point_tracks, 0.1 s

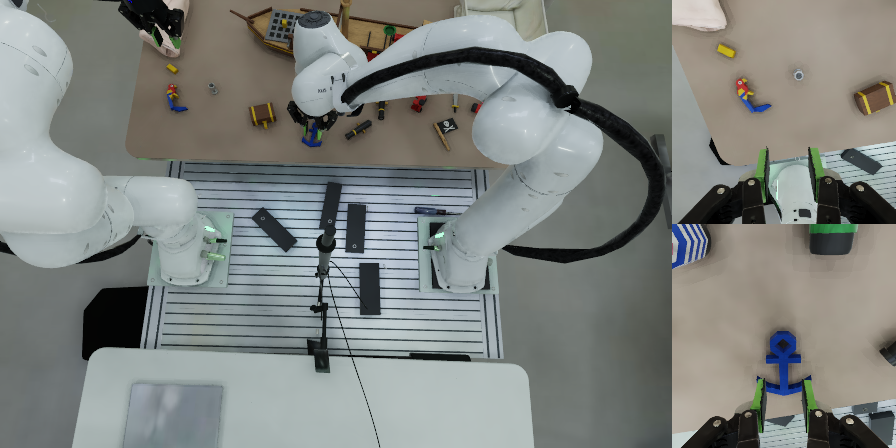R -67 -265 1066, -6 42 91, 97 25 -5, 35. L -397 -434 881, -1 25 97, 98 19 -4, 38. Camera 1003, 1 -25 -97
0: (312.7, 101.2, 0.957)
1: (303.4, 129.0, 1.067)
2: (321.9, 133.5, 1.064)
10: (142.7, -2.4, 0.765)
11: (179.7, 42.3, 0.880)
12: (156.0, 38.0, 0.882)

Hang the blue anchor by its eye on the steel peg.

0: (312.7, 105.0, 0.969)
1: (303.6, 131.8, 1.080)
2: (321.9, 136.4, 1.077)
10: (142.7, -2.4, 0.765)
11: (179.7, 42.3, 0.880)
12: (155.9, 38.0, 0.882)
